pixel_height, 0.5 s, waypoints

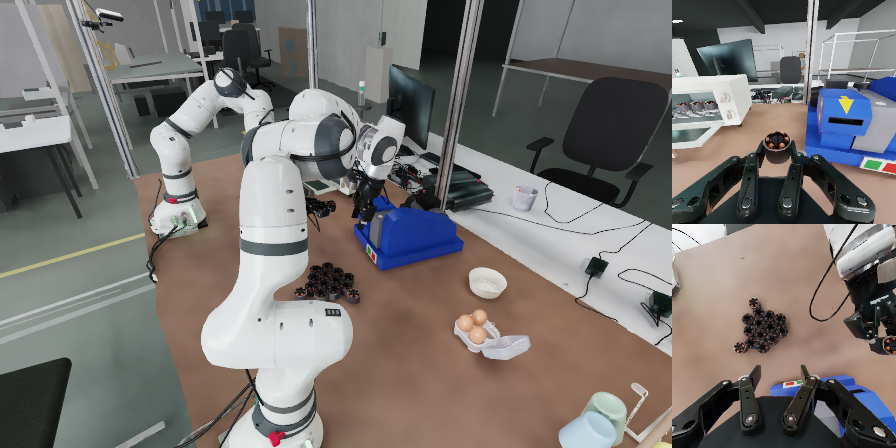R 75 652 997, -29 96 -7, -22 1 98, 68. L -24 726 1222, 78 30 55, 57 1 -82, 44. Camera 853, 0 55 83, 100 0 0

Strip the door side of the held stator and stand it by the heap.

R357222204500501500501 L343219122500507499460
